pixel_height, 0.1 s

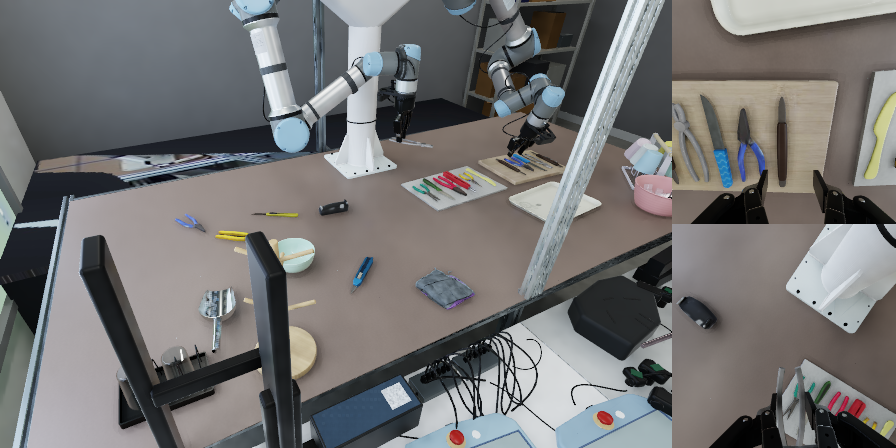R 251 549 1404, 0 100 0, 49 0 87, 38. L 800 694 1584, -12 94 31, -92 0 -39, 58. Camera 789, 0 56 83, 100 0 0

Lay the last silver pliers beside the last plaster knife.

R401138238500500500462 L514154096500500500499
